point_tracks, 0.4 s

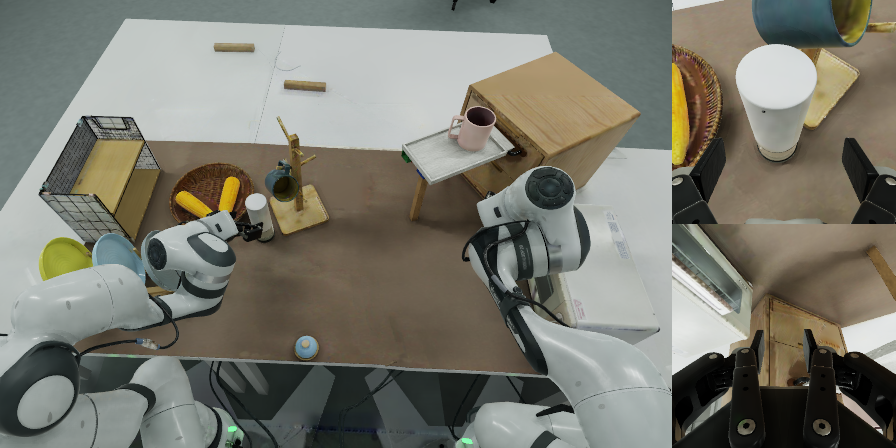R 407 -25 967, 22 9 97, -87 -43 24, 38. L -249 -12 1170, 37 -22 90, 89 36 -28, 88. Camera 1126, -1 -55 -83
0: (519.6, 206.8, 0.850)
1: (520.7, 218.6, 0.960)
2: (497.0, 208.1, 0.974)
10: (222.7, 229.6, 1.062)
11: (264.8, 226.7, 1.155)
12: (233.3, 213.3, 1.186)

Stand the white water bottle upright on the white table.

0: (519.7, 206.8, 0.850)
1: (520.8, 218.7, 0.960)
2: (496.9, 208.1, 0.974)
10: (230.7, 223.0, 1.096)
11: (270.1, 220.4, 1.192)
12: (238.8, 207.2, 1.219)
